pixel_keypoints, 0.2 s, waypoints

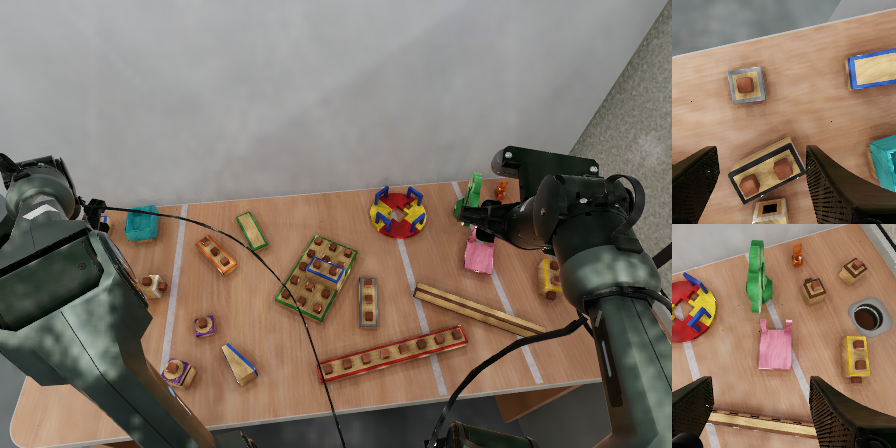R 252 9 563, 13 10 99, 97 20 -15, 60. L -423 70 660, -23 56 79, 9 -80 60, 55. Camera 657, 0 -60 -80

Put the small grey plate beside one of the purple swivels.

R704496500646501499699518501 L213521526242552515228606521
